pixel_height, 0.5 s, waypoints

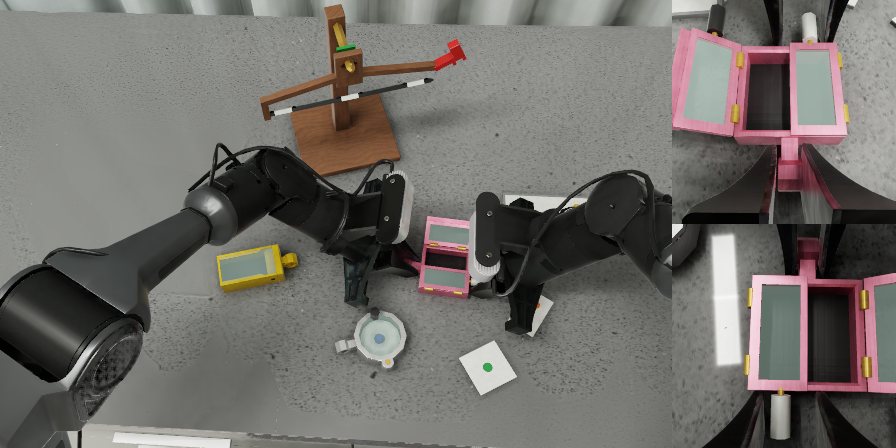R 145 692 289, -46 88 7, 16 0 99, 25. L 51 697 314, 68 72 -11, -17 2 -99, 12. Camera 715, -4 88 47, 100 4 0

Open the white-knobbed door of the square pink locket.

R485279026499498500497 L401267010499501503488
